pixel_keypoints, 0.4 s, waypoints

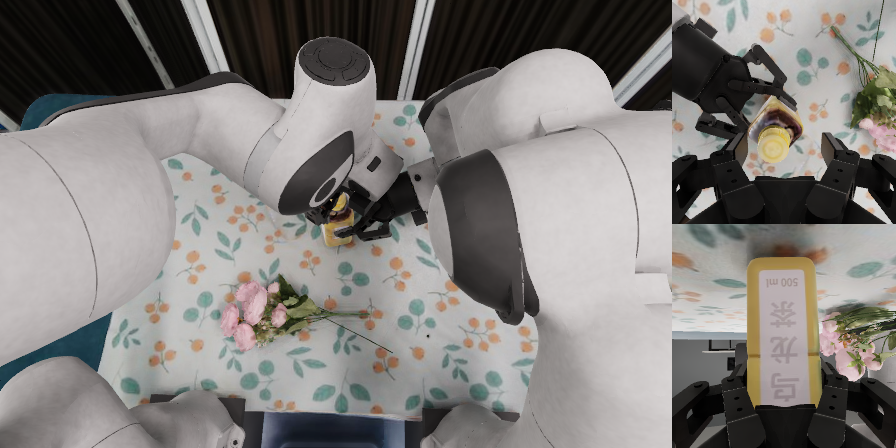R 5 -12 821, -91 34 24, 24 91 -35, 52. L 2 -39 709, 1 36 93, -59 75 -29, 66. Camera 859, -1 -36 -93

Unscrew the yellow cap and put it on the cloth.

R561458500500479492504502508 L501407532487485528515435525
